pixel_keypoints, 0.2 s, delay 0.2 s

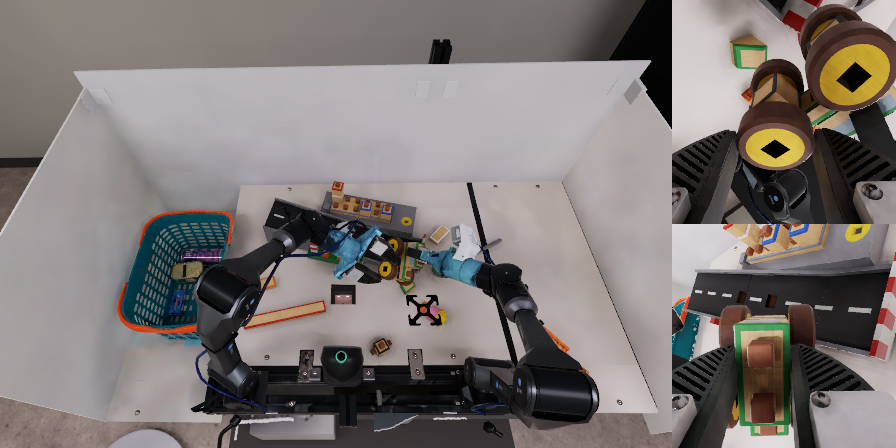R 204 78 973, -60 -18 78, 73 28 62, 31. L 123 113 964, 79 44 44, 60 -73 -35, 51. Camera 1006, -2 -56 -83

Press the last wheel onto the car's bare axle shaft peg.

R619565500577544511581547490 L514540506554562512546575498
